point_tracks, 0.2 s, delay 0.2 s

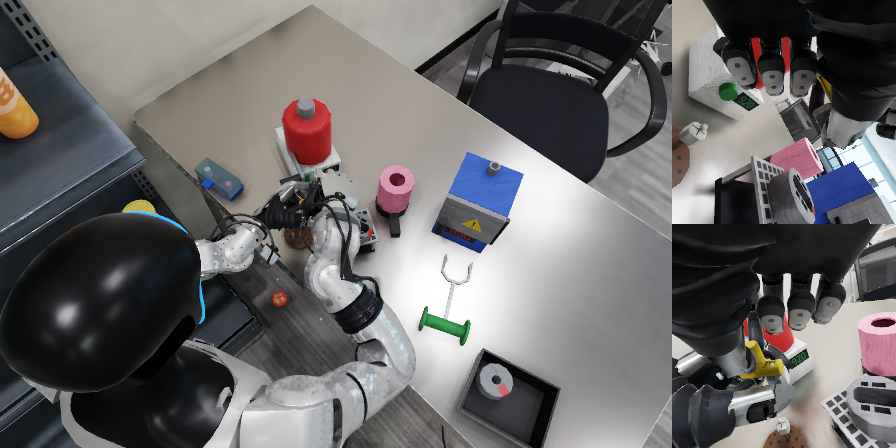R -47 -41 712, -68 12 73, -32 84 -44, 11, tips 15 -91 134, 14 -116 132, 15 -88 86, 26 -92 78, 38 -100 70. L -30 -25 738, 97 15 17, 6 -89 46, 23, tips 6 86 130, 6 125 129, 11 95 81, 26 99 78, 41 102 69. Camera 781, 0 -45 -89
0: (359.3, 185.4, 0.625)
1: (310.8, 191.5, 0.719)
2: (304.2, 206.9, 0.705)
3: (0.015, -0.091, 0.134)
4: (0.014, -0.116, 0.132)
5: (0.015, -0.088, 0.086)
6: (0.026, -0.092, 0.078)
7: (0.038, -0.100, 0.070)
10: (247.8, 198.1, 0.718)
11: (319.3, 198.4, 0.748)
12: (317.4, 220.2, 0.729)
13: (0.006, 0.086, 0.130)
14: (0.006, 0.125, 0.129)
15: (0.011, 0.095, 0.081)
16: (0.026, 0.099, 0.078)
17: (0.041, 0.102, 0.069)

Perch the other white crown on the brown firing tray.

0: (359.2, 185.2, 0.625)
1: (309.5, 194.1, 0.717)
2: (305.3, 203.9, 0.708)
10: (248.2, 198.1, 0.719)
11: (319.1, 204.6, 0.743)
12: (318.2, 214.8, 0.734)
13: (0.007, 0.089, 0.128)
14: (0.007, 0.120, 0.127)
